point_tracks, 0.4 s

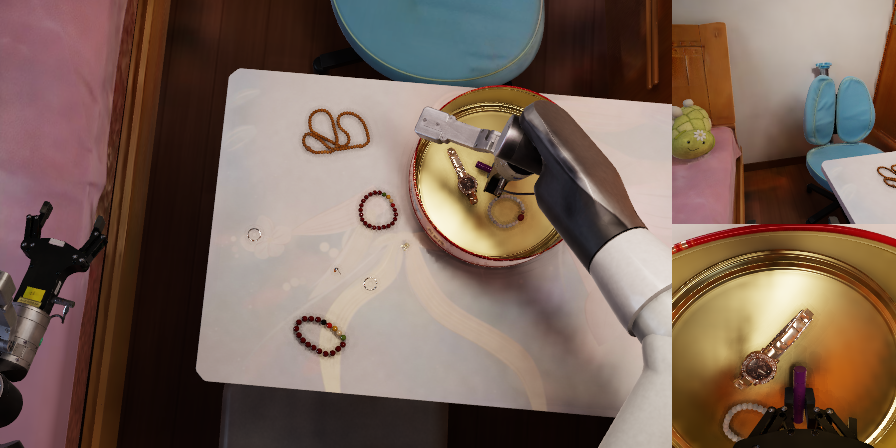R 251 -82 1310, 0 5 100, 41 -91 4, 11. L -360 -6 1138, 26 -86 43, 96 25 -7, 69. Camera 1303, 0 -17 -99
0: (511.9, 162.5, 1.190)
1: (492.2, 180.6, 1.310)
2: (500.1, 163.0, 1.311)
10: (35.0, 299.6, 1.086)
11: (102.6, 228.2, 1.134)
12: (40.8, 211.7, 1.141)

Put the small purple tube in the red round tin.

0: (513.1, 162.6, 1.190)
1: (491.3, 183.9, 1.309)
2: (501.9, 159.5, 1.311)
10: (35.3, 299.5, 1.086)
11: (102.8, 228.1, 1.134)
12: (41.0, 211.6, 1.141)
